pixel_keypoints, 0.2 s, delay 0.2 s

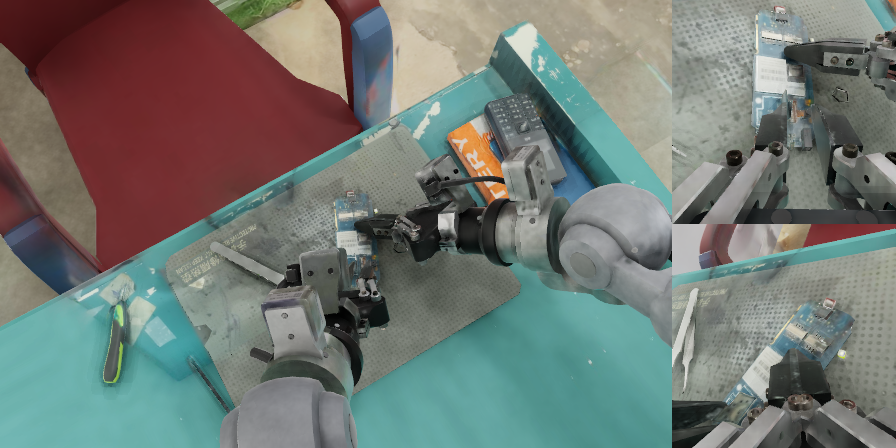R 28 2 815, -78 -3 63, 54 -55 64, 0. L 28 49 777, 21 -40 89, 95 -13 -28, 17. Camera 772, 0 -35 -94

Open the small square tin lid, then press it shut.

R614521517525524519534510518 L505648501543562500509568502
